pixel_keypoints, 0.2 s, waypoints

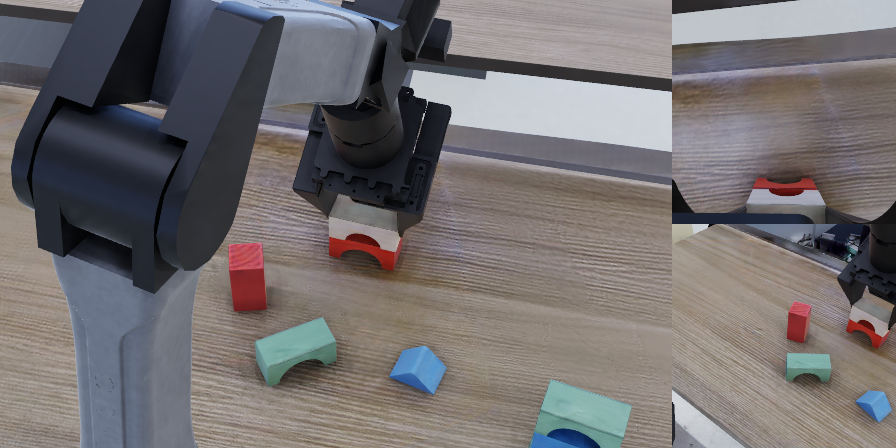R 26 -4 945, 13 28 95, 96 22 -19, 58. Camera 764, 0 -65 -76

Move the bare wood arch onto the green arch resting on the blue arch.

R554419384524480398606508399
